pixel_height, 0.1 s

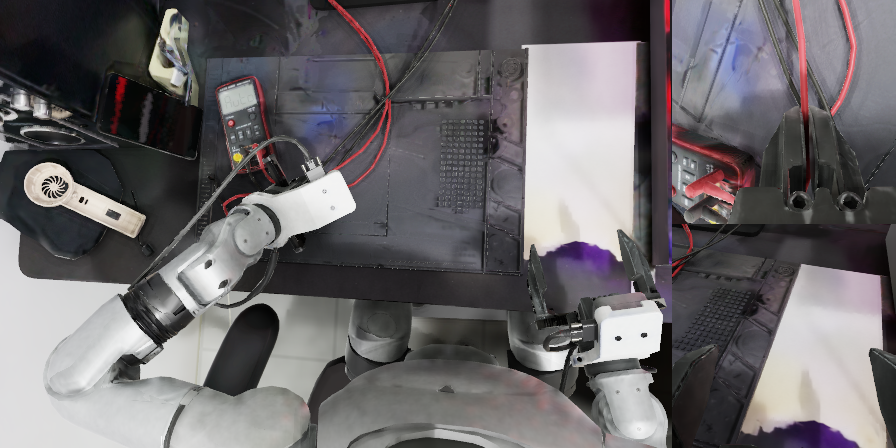R 143 593 27, -15 25 95, 99 -2 16, 84. L -164 654 119, 29 80 52, 39 40 -83, 3. Camera 708, -20 98 9, 98 20 0

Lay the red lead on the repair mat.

R578247115 L314194040495472485497
